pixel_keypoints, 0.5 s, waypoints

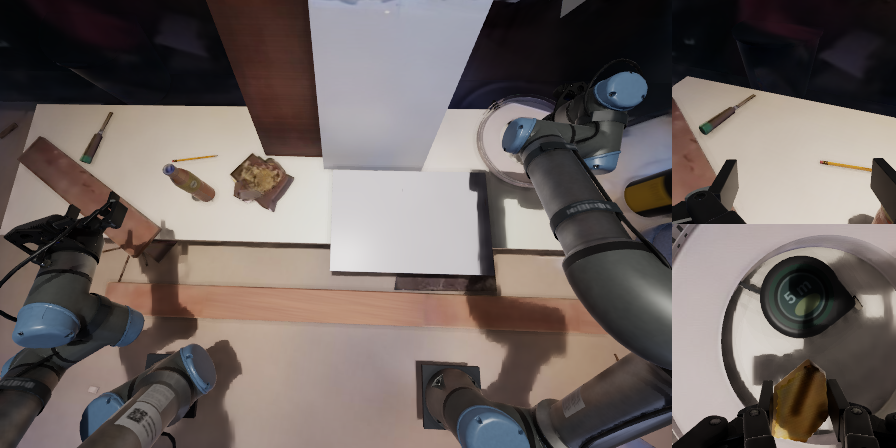R 598 -258 835, 10 1 100, 93 35 -10, 39. L -556 -55 617, -29 -75 60, 94 -32 5, 87. Camera 842, -2 -21 -98

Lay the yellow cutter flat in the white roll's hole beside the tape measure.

R709365539680383532687386536 L247525500282455499240475500
